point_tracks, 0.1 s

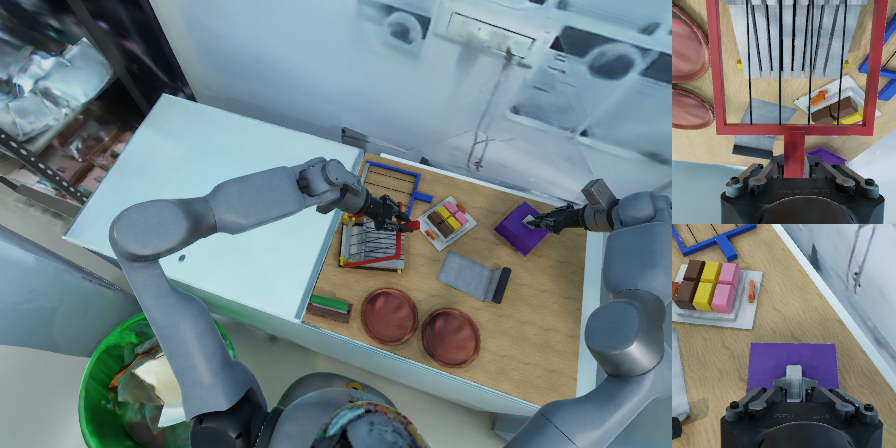R 558 -8 1055, -30 5 95, 75 -60 27, 16. L 191 7 957, 77 33 54, 10 -90 41, 22. Camera 1068, 0 -42 -91
0: (569.2, 218.6, 0.941)
1: (527.4, 225.1, 1.050)
2: (535.1, 217.6, 1.060)
10: (377.0, 210.2, 0.891)
11: (409.9, 219.3, 0.966)
12: (409.6, 234.0, 0.948)

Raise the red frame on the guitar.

0: (568.8, 222.4, 0.954)
1: (529.2, 226.8, 1.065)
2: (533.5, 222.6, 1.070)
10: (364.6, 205.9, 0.877)
11: (402.1, 218.0, 0.938)
12: (401.9, 225.1, 0.930)
